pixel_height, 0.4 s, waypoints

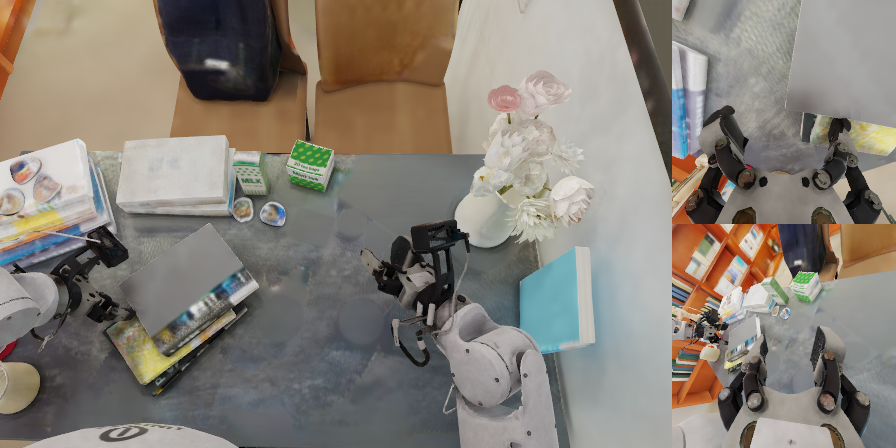R 57 674 222, -56 34 76, 79 49 36, 63. L -447 811 186, 15 95 28, 74 8 -66, 113. Camera 871, -2 93 37, 100 2 0

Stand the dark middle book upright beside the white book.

R316254137474472525506 L113292061500500500499
